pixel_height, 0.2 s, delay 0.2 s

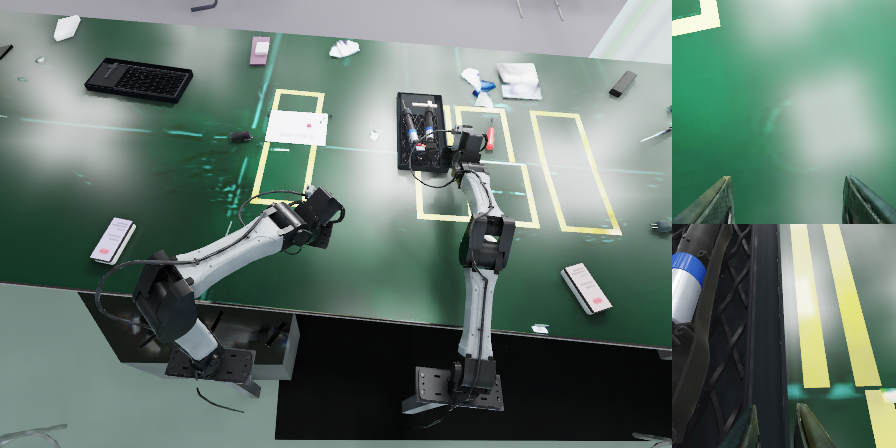R 402 903 817, 6 56 82, 100 0 -8, 18. L -33 811 461, 13 85 50, 96 1 -26, 50. Camera 973, 2 86 51, 100 -3 0

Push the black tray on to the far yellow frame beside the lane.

R450154060498500500499 L315230162500500500501
